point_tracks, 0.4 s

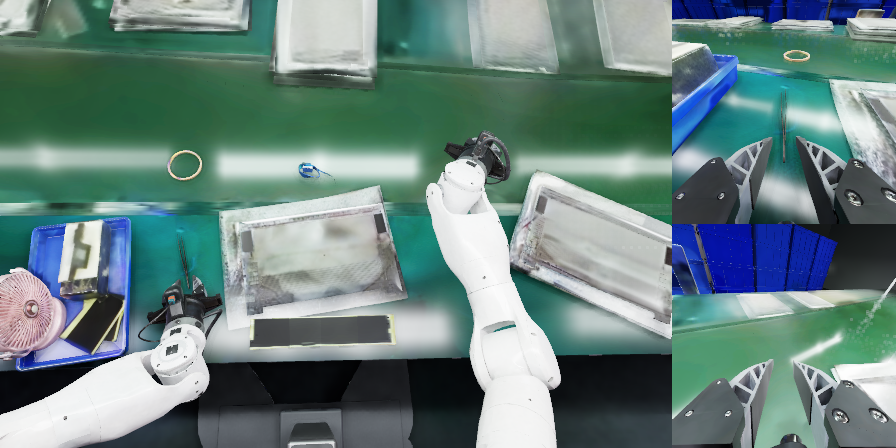R 354 -183 955, 50 -52 70, 85 47 -26, 24. L -338 135 916, -26 -50 83, 96 -24 16, 29. Camera 933, 6 -37 -93
0: (472.1, 168.1, 0.872)
1: (476.7, 142.9, 0.961)
2: (494.0, 150.6, 0.950)
10: (184.4, 320.2, 0.816)
11: (198.0, 280.7, 0.919)
12: (176.1, 286.3, 0.912)

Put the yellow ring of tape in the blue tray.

0: (472.1, 168.3, 0.872)
1: (476.7, 143.0, 0.961)
2: (494.1, 150.7, 0.950)
10: (171.8, 294.6, 0.767)
11: (192.4, 260.9, 0.877)
12: (168.9, 265.5, 0.870)
